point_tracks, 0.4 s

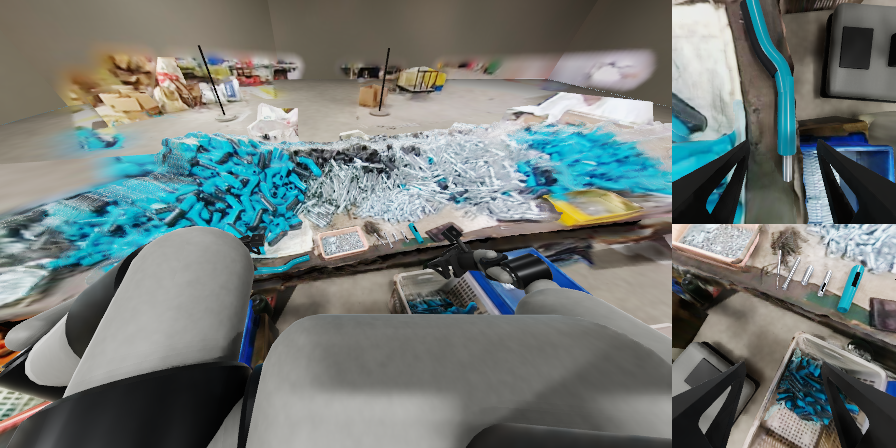R 351 124 646, -36 16 92, 82 -41 40, 77. L -299 137 704, 42 60 68, 8 72 -69, 67. Base. Camera 1282, 0 -70 -72
0: (474.4, 260.6, 0.536)
1: (429.3, 267.1, 0.627)
2: (446.4, 253.4, 0.665)
10: (230.7, 243.6, 0.622)
11: (253.6, 271.1, 0.674)
12: (258.6, 251.2, 0.734)
base: (0.000, 0.000, 0.000)

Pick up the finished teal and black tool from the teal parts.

0: (474.4, 260.6, 0.536)
1: (429.3, 267.0, 0.627)
2: (446.4, 253.5, 0.665)
10: (237.7, 251.3, 0.645)
11: (259.5, 277.4, 0.696)
12: (263.6, 257.6, 0.757)
